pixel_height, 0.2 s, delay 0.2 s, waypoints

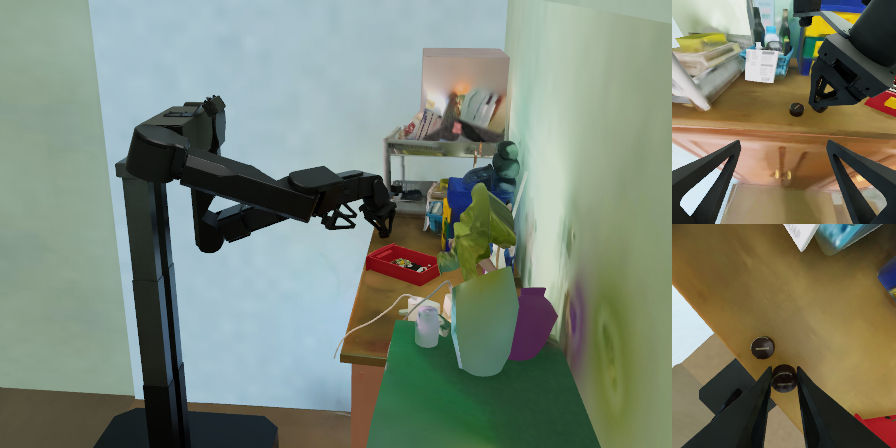R 148 724 1936, 30 92 23, 68 -4 -73, 27. L 51 720 2008, 93 35 -8, -8 -2 -100, 99. Camera 761, 0 34 94, 100 0 0

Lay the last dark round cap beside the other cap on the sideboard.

R384233025499499500490 L352220041
